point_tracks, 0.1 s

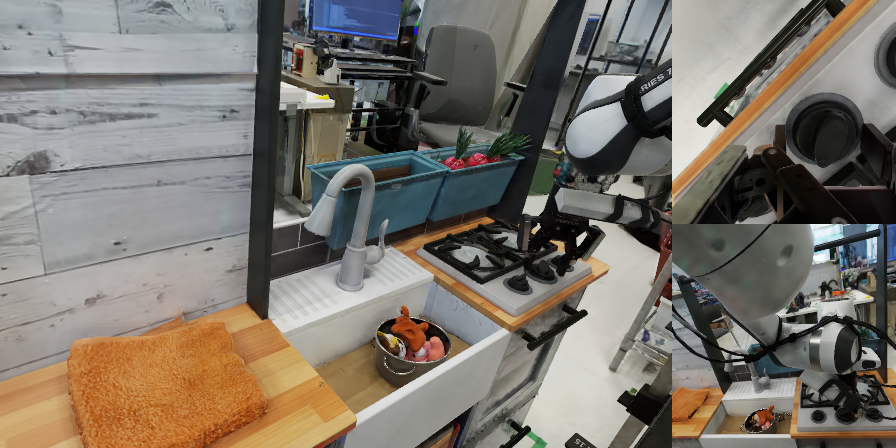R 387 82 807, -14 89 44, -98 -17 4, 59. Camera 519, 13 -89 -44
0: (568.0, 209.8, 0.754)
1: (565.2, 271.7, 0.805)
2: (522.7, 264.2, 0.808)

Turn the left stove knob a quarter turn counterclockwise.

0: (569.5, 205.7, 0.750)
1: (567.0, 268.1, 0.801)
2: (524.1, 260.8, 0.804)
